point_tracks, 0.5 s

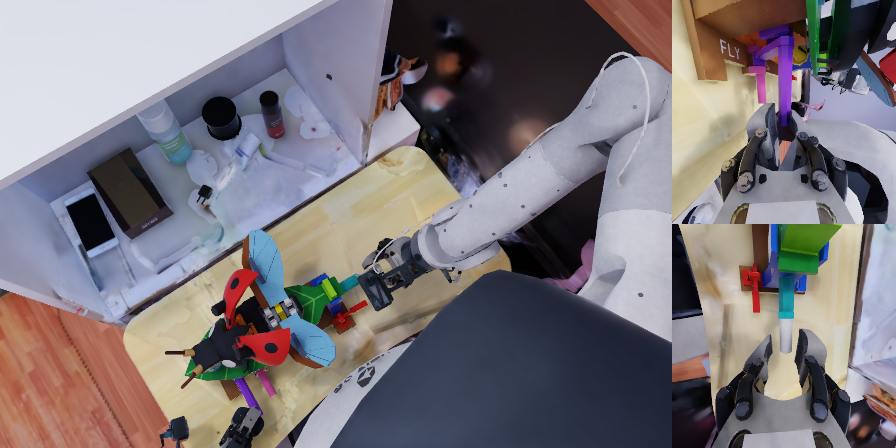R 79 93 1086, -54 32 78, -50 -87 1, 31. L -152 349 1025, 45 -72 53, 28 -45 -85, 17. Camera 1150, 0 -30 -95
0: (416.0, 254.6, 0.992)
1: (382.6, 282.8, 1.086)
2: (369.5, 260.0, 1.086)
10: (217.6, 474.7, 0.962)
11: (255.3, 410.8, 1.010)
12: (252.3, 413.8, 1.041)

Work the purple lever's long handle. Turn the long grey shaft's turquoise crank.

0: (415.8, 254.0, 0.993)
1: (379.5, 277.3, 1.086)
2: (371.8, 263.9, 1.086)
10: (217.5, 474.7, 0.962)
11: (255.1, 411.0, 1.012)
12: (252.5, 413.7, 1.039)
